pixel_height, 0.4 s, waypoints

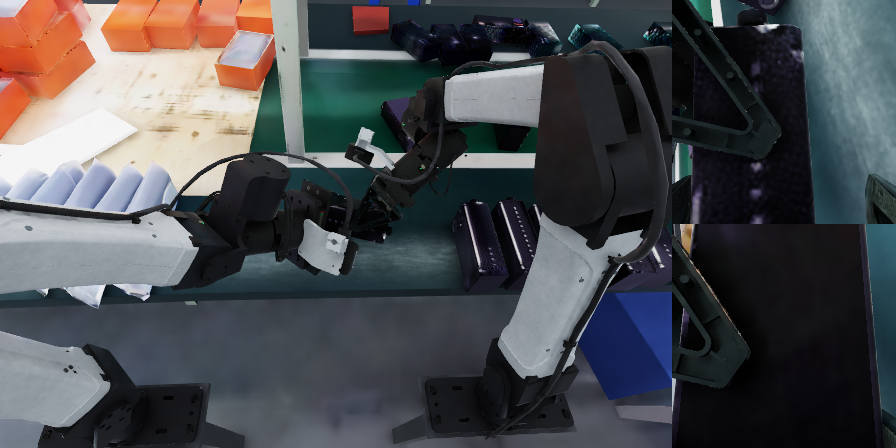R 57 469 339, -69 64 -33, 19 60 77, 73. L 18 465 320, 72 52 46, -18 78 -59, 84. Camera 563, 3 82 57, 100 -3 0

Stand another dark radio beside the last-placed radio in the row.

R361217094500500500458 L344216101502496498498
